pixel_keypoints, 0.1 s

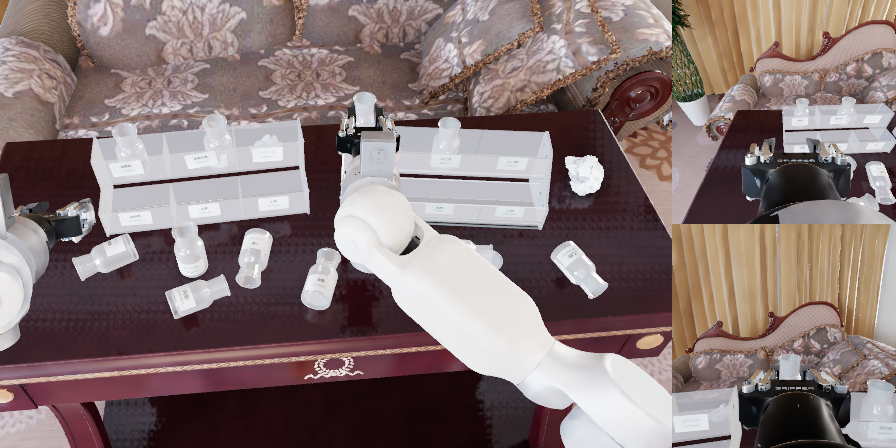R 44 -186 1030, -3 -65 76, 100 1 4, 31. L -354 -26 855, -9 -29 95, 99 -8 7, 54. Camera 838, 1 -65 -76

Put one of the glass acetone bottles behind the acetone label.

R532416526508357528548356527 L202512500263468500202474500
